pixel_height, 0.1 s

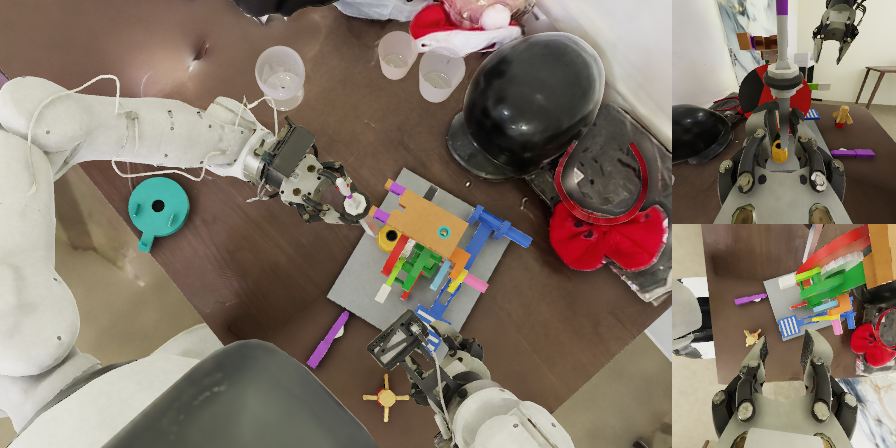R 117 1045 24, -28 83 48, 74 -13 66, 46. L 31 1103 212, 82 -23 -52, -52 4 -85, 14. Camera 1264, 0 98 17, 100 0 0

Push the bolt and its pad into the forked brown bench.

R432352215500501500501 L365210159498502500486
